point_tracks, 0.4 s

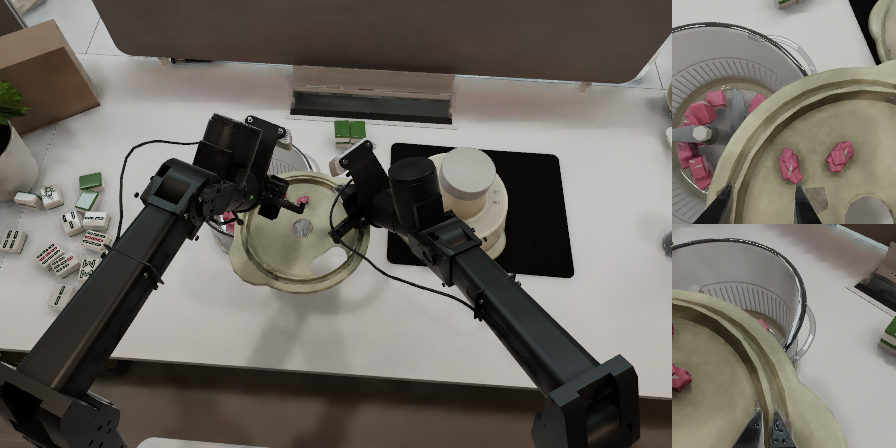R 10 -54 816, -62 -30 73, 71 -61 35, 6. L -109 -54 773, 23 -8 97, 91 37 -18, 28. Camera 901, 1 -45 -90
0: (393.2, 212.0, 0.729)
1: (336.6, 195.9, 0.811)
2: (347.7, 186.7, 0.820)
10: (233.8, 190.5, 0.657)
11: (280.2, 194.7, 0.769)
12: (253.0, 183.9, 0.777)

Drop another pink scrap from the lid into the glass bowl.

0: (393.1, 211.9, 0.729)
1: (337.8, 194.9, 0.812)
2: (346.4, 187.8, 0.819)
10: (243.0, 192.8, 0.653)
11: (287.1, 197.9, 0.766)
12: (259.2, 187.2, 0.774)
